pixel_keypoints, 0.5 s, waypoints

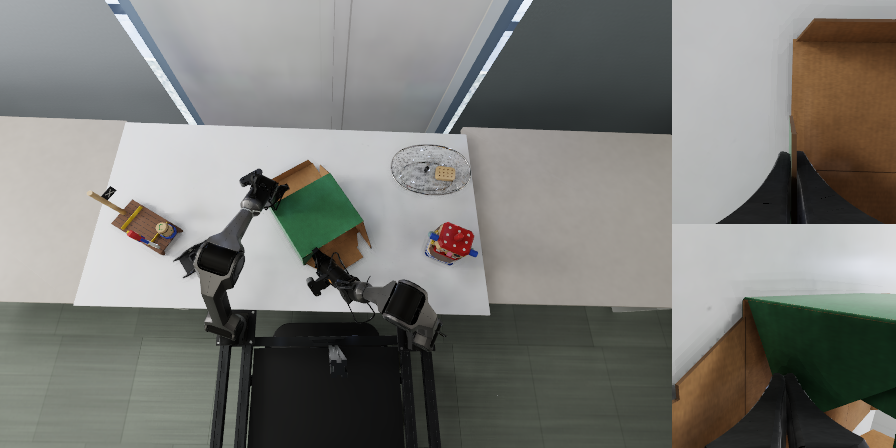R -71 116 1091, -52 -37 77, -39 -70 -60, 0. L -243 -77 1090, -19 13 97, 83 -51 23, 3. Camera 1108, 3 -32 -95

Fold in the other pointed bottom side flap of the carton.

R519582467499557470498552469 L431458509431467506429469508
